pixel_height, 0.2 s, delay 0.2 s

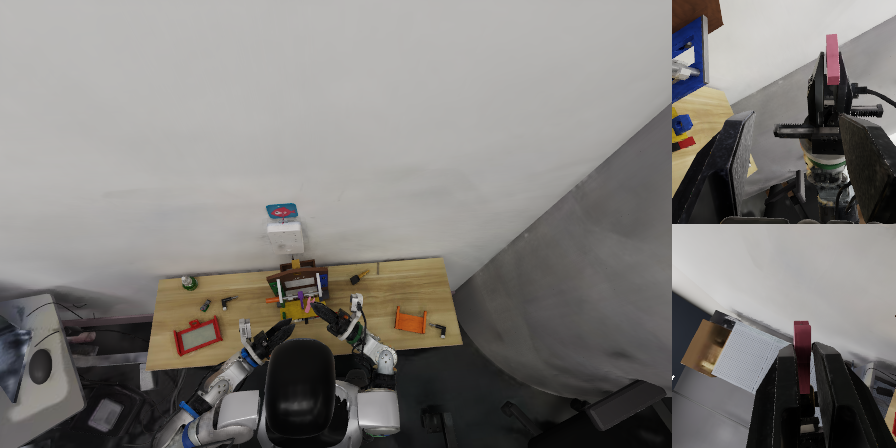R -40 905 200, -81 -29 50, -7 91 42, 8. L -102 938 160, 78 -6 62, 27 -86 -43, 44. Camera 1205, 2 90 43, 100 -2 0

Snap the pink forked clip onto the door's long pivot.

R314306299498500501492 L289324289495505477502
